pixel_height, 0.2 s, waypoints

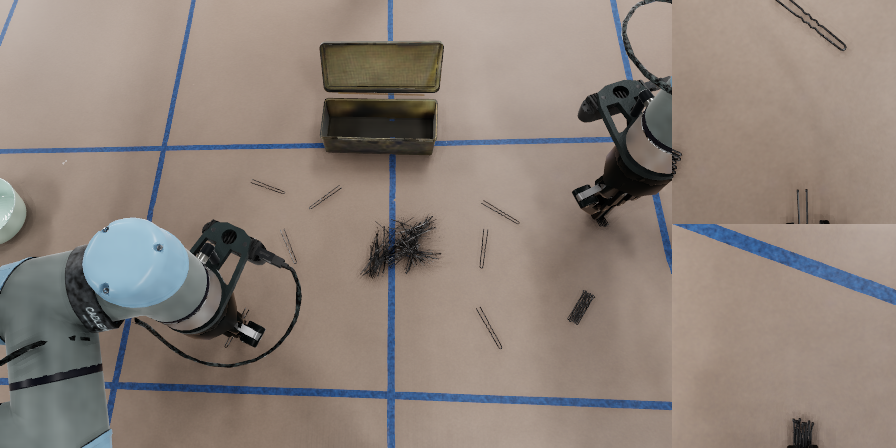R 319 691 299, 0 100 0, 96 0 29, 11. L -220 693 135, 0 100 0, 89 0 -45, 20. Camera 706, -10 92 39, 99 10 0

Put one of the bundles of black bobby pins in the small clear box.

R599208018500500500489 L235327013500500500501
